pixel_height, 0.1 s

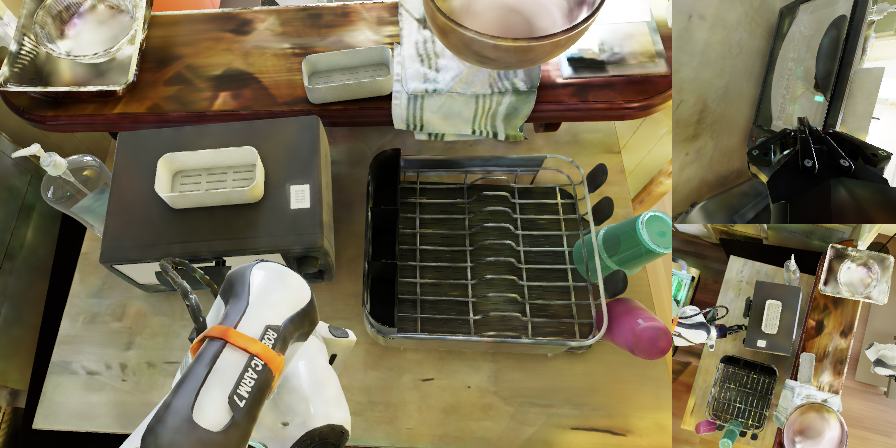R -187 719 255, -35 57 75, -25 -82 51, 0. Camera 871, -9 91 41, 99 10 0

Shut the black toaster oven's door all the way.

R260267154499502501500
